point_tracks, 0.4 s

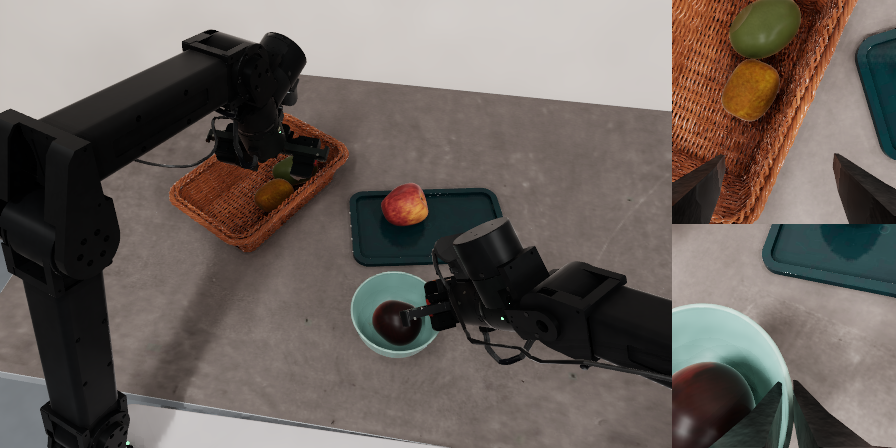R 132 103 708, -33 11 94, 92 -16 35, 6. L -90 -81 794, 8 35 93, 97 20 -16, 63. Camera 722, 0 -63 -78
0: (486.7, 303.1, 0.595)
1: (425.1, 302.3, 0.703)
2: (441.5, 298.3, 0.712)
10: (259.7, 129.4, 0.682)
11: (302.8, 175.8, 0.788)
12: (250.8, 165.8, 0.801)

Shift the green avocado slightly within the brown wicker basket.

0: (486.5, 302.9, 0.595)
1: (426.7, 301.5, 0.704)
2: (439.4, 298.4, 0.711)
10: (252.1, 124.0, 0.713)
11: (302.2, 173.8, 0.810)
12: (250.5, 155.6, 0.837)
